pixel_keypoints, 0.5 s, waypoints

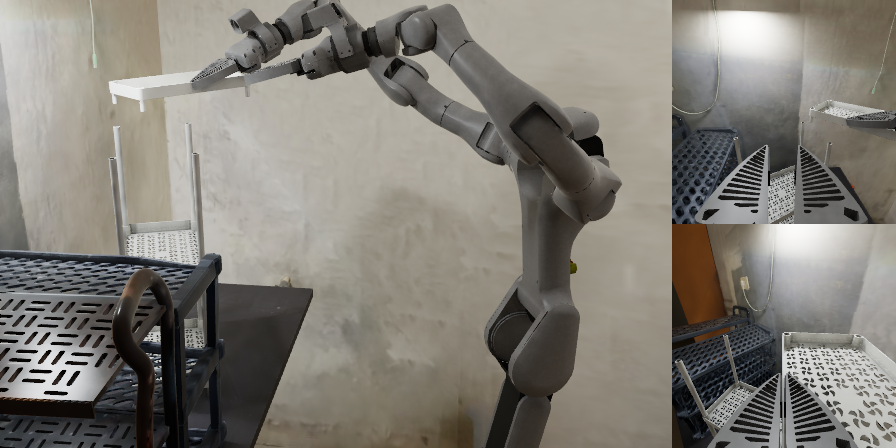R -324 -326 1855, -73 55 -39, -61 -27 75, 3. L -162 -296 1606, -93 21 30, 22 -33 92, 35. Base. Camera 969, 0 -94 -34

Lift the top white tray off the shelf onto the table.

R378279516334312531333310529 L473256500424278502415285498 B501499500
